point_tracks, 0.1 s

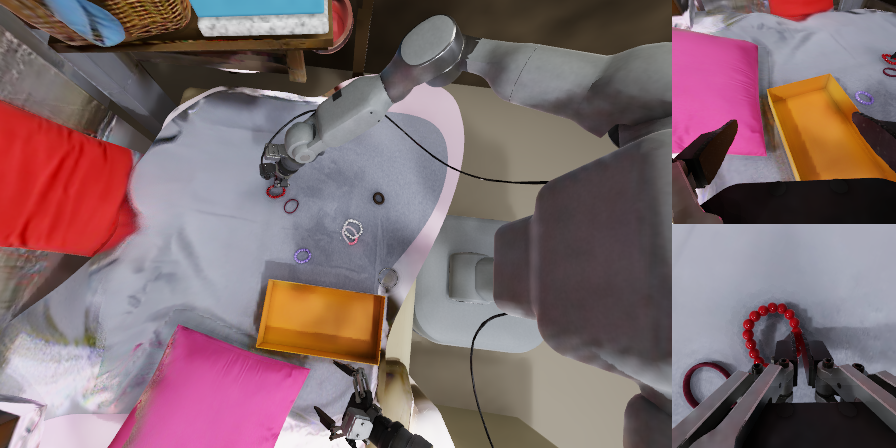R -217 -139 955, -41 23 88, -12 -97 20, 10. L -28 367 615, -73 -22 65, 41 -90 16, 100. Camera 915, 0 -21 -98
0: (283.6, 171.8, 0.849)
1: (276.0, 189.3, 0.951)
2: (275.4, 181.5, 0.958)
10: (365.3, 418.5, 0.537)
11: (334.3, 357.2, 0.624)
12: (312.8, 408.8, 0.605)

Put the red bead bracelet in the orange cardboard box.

0: (282.1, 168.7, 0.813)
1: (274.2, 185.9, 0.917)
2: (273.7, 180.5, 0.921)
